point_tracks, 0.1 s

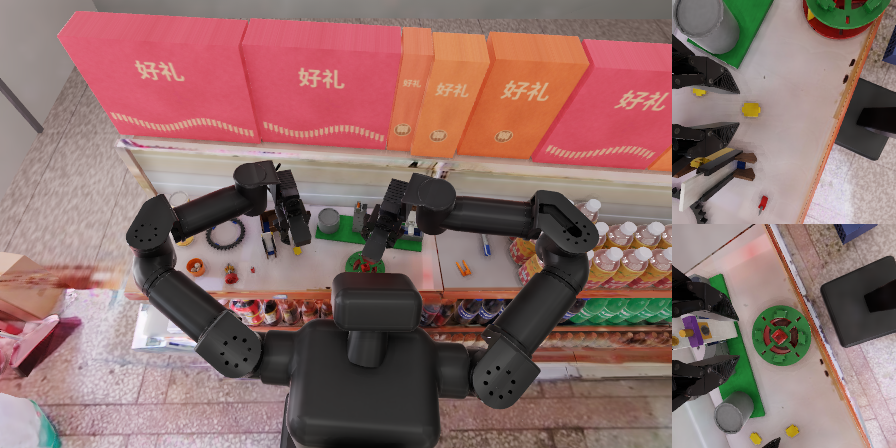R 115 46 1097, -6 38 92, -91 -40 10, 46. L -125 44 1190, -1 53 85, -95 27 -18, 38. Camera 1088, 1 -53 -85
0: (384.3, 224.3, 0.986)
1: (387.4, 244.9, 1.093)
2: (366.1, 235.6, 1.100)
10: (291.9, 217.0, 1.088)
11: (286.2, 240.8, 1.185)
12: (304.2, 235.6, 1.196)

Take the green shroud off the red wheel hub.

0: (370.5, 240.4, 1.018)
1: (377.5, 265.7, 1.112)
2: (356.4, 256.5, 1.127)
10: (291.9, 217.0, 1.089)
11: (286.1, 240.8, 1.185)
12: (304.3, 235.5, 1.196)
